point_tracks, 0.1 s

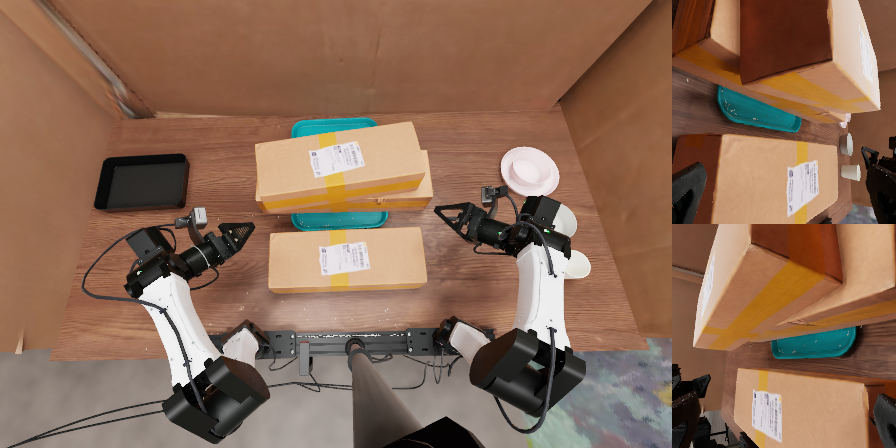R 263 -19 728, -73 -34 59, 55 23 81, 94. L -221 23 714, 62 -45 64, 55 -32 -77, 94. Camera 900, -1 -33 -94
0: (497.6, 234.0, 0.657)
1: (438.8, 209.9, 0.682)
2: (451.1, 221.7, 0.774)
10: (195.7, 260.5, 0.637)
11: (250.6, 226.0, 0.670)
12: (235.2, 240.4, 0.757)

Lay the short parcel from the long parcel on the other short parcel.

0: (498.9, 215.4, 0.655)
1: (440.3, 193.0, 0.668)
2: (449.5, 203.2, 0.765)
10: (189.3, 247.7, 0.633)
11: (243.7, 212.3, 0.654)
12: (231.6, 225.4, 0.748)
